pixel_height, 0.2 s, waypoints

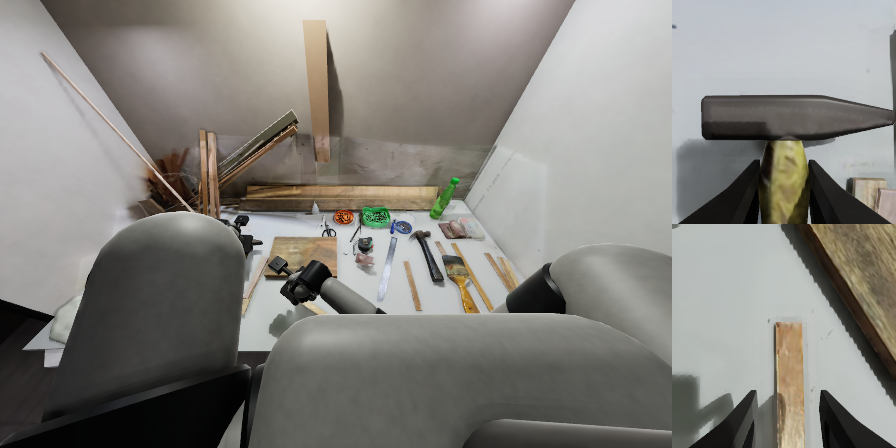R -149 610 287, -43 87 26, 53 1 84, 33. L -364 624 469, 2 91 41, 100 0 -4, 25. Base. Camera 677, 0 72 70, 100 0 0

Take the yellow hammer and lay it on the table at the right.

R293289066501500501501 L247247058501499501475 B500500500
